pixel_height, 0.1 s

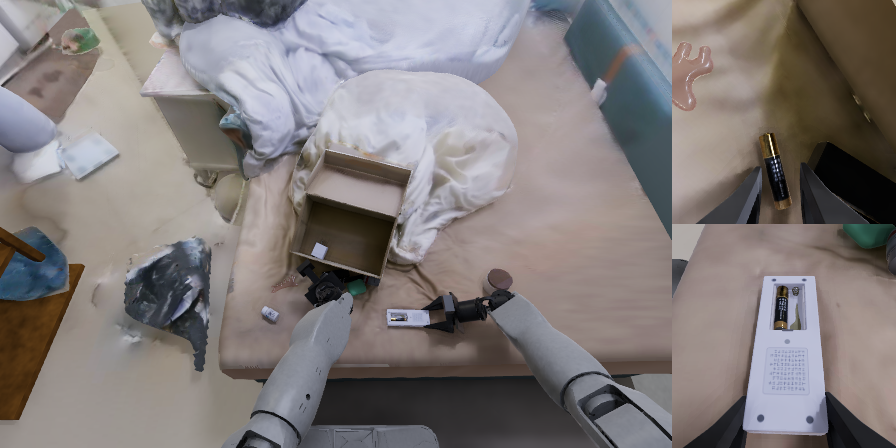R 269 961 288, -85 53 -1, -1 -1 100, 45. L -46 959 392, -23 78 57, 75 -24 62, 23. Base. Camera 976, 0 84 54, 100 0 0

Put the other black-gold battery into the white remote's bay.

R427318015500500500487 L320284017499500500501 B500500500
